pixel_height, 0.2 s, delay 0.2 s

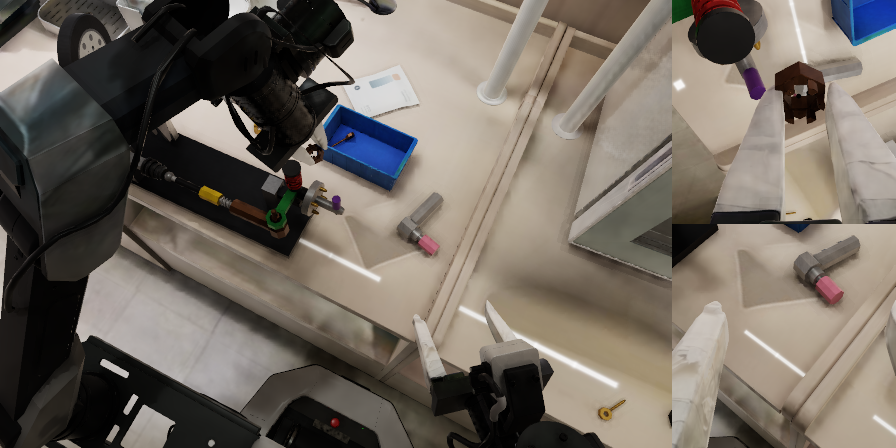R 135 517 103, -19 37 91, 98 0 21, 70. L -30 501 314, 27 95 15, 64 -29 71, 21. Camera 695, 0 92 39, 100 0 0

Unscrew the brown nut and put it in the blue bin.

R455318178500500500501 L345137166527553497479
